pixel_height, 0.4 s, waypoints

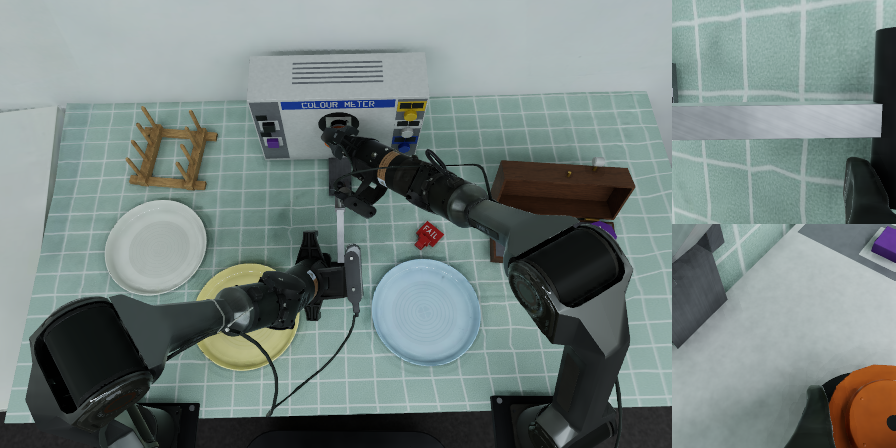R -13 738 456, -63 45 63, -58 -81 -1, 50. L -38 824 260, 23 85 48, 1 49 -87, 18. Camera 858, -2 92 38, 100 2 0

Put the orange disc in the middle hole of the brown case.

R396159128475529530459 L325268032499500499482
